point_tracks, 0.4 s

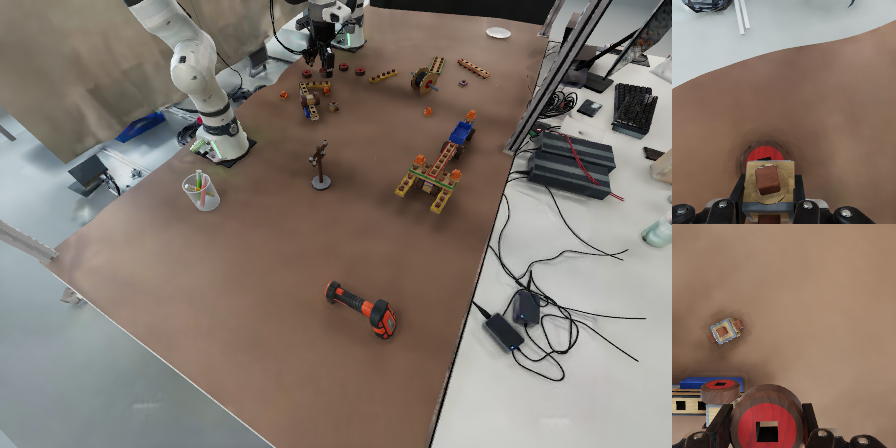R -34 -575 1048, 4 56 83, 31 78 -54, 52. L -127 -813 1379, -31 17 94, 70 -63 34, 32. Camera 765, -2 -56 -83
0: (324.6, 35.9, 0.949)
1: (324.2, 66.9, 1.068)
2: (329.7, 76.2, 1.029)
10: (316.1, 41.0, 1.267)
11: (314.1, 57.9, 1.388)
12: (306.5, 62.4, 1.370)

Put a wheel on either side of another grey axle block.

0: (326.1, 34.1, 0.936)
1: (326.4, 68.2, 1.044)
2: (328.7, 72.5, 1.027)
10: (323.0, 51.4, 1.265)
11: (313.5, 63.1, 1.373)
12: (310.5, 64.6, 1.366)
